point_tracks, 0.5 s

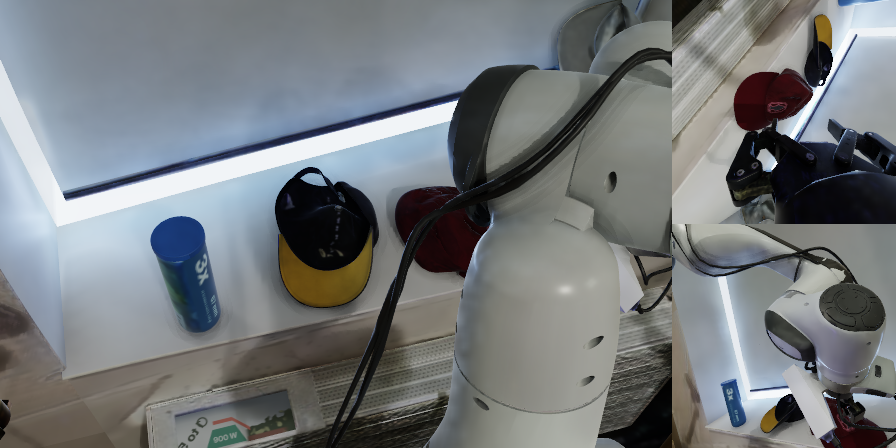R 314 -5 1069, -59 -2 81, -61 -65 -45, 86. Camera 970, 1 -64 -77
0: (604.0, 221.8, 0.972)
1: (550.6, 242.0, 1.093)
2: (518.8, 198.2, 1.045)

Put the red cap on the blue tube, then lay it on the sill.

0: (623.4, 293.8, 0.998)
1: (548.2, 288.0, 1.104)
2: (545.5, 244.2, 1.032)
